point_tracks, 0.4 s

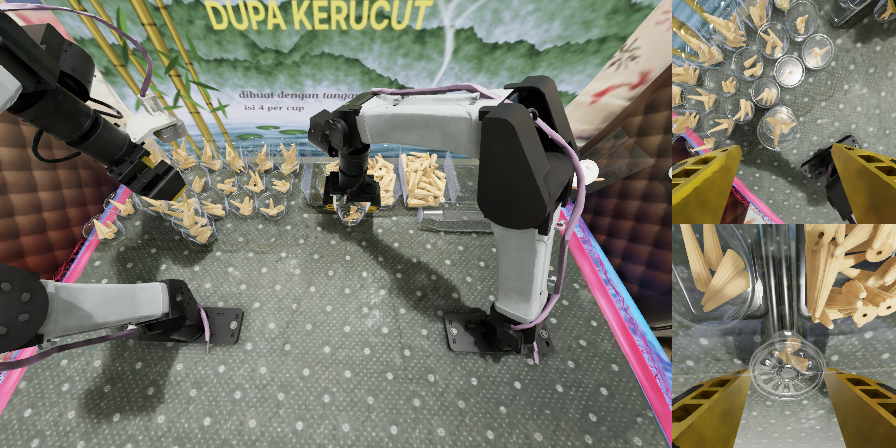R 37 -41 604, 2 53 85, 100 4 -5, 74. L -318 -83 456, 17 34 93, 80 51 -33, 90. Camera 557, -1 -52 -85
0: (353.1, 171.9, 0.502)
1: (332.0, 206.2, 0.606)
2: (370.8, 207.7, 0.601)
10: (92.6, 135.0, 0.345)
11: (180.6, 192.8, 0.438)
12: (146.7, 166.1, 0.474)

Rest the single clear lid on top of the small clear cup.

0: (353.3, 171.8, 0.500)
1: (329.0, 206.1, 0.605)
2: (374.1, 207.8, 0.599)
10: (92.6, 135.0, 0.345)
11: (180.6, 192.9, 0.438)
12: (146.7, 166.0, 0.474)
